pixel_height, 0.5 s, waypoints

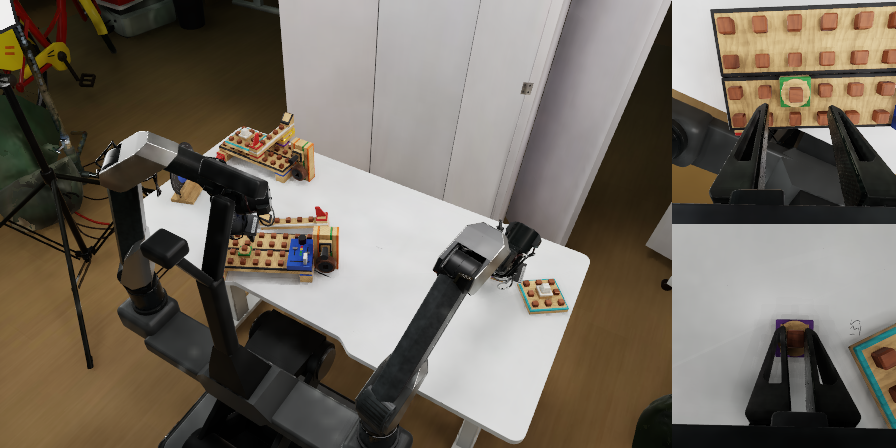R 414 1010 882, 25 77 58, 92 1 -39, 13. L -237 924 916, 4 94 34, 100 0 -10, 48. Camera 1042, 0 69 72, 100 0 0

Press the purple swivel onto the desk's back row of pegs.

R436228110496488503487 L240191100517539481542
